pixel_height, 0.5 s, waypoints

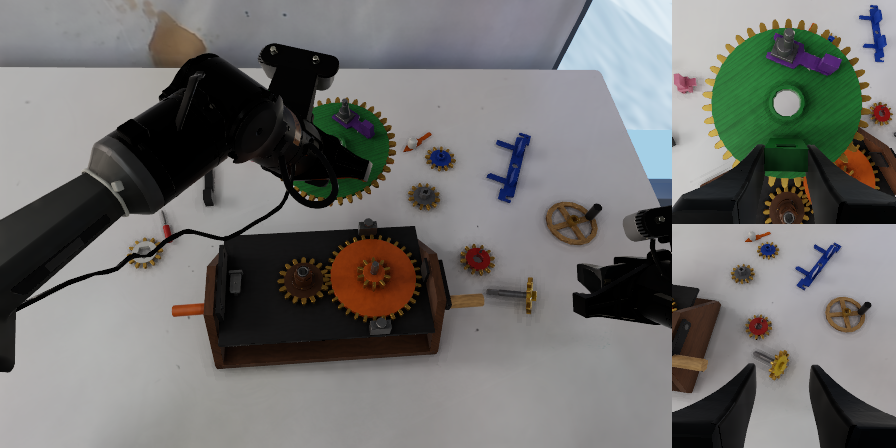R 315 485 240, -14 75 65, 98 1 21, 39. L -16 449 362, 27 85 46, 92 -8 -39, 30. Camera 683, 2 85 52, 100 -2 0

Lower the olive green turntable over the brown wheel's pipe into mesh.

R606271197500500500501 L295230231491493503490
